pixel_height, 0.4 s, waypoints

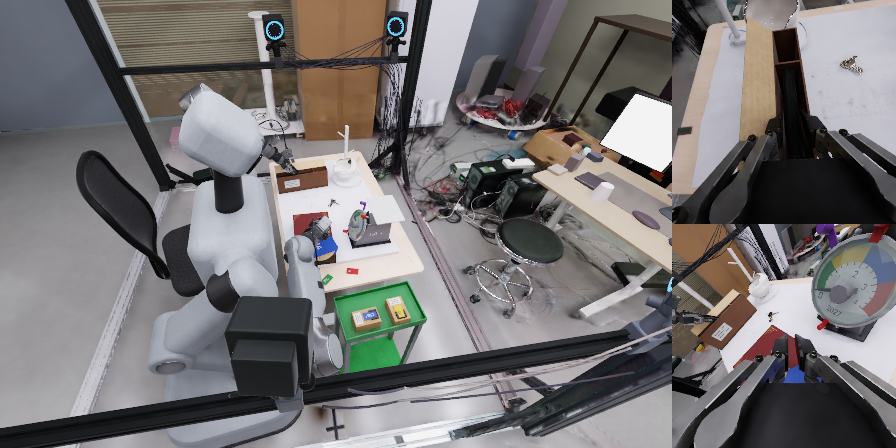R -31 936 931, 30 47 83, 74 44 -51, 13. L -202 969 1346, 59 79 19, 25 4 -97, 24. Camera 1070, 1 71 71, 100 -1 0

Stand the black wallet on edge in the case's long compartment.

R327224134500500500501 L297172112500500500499
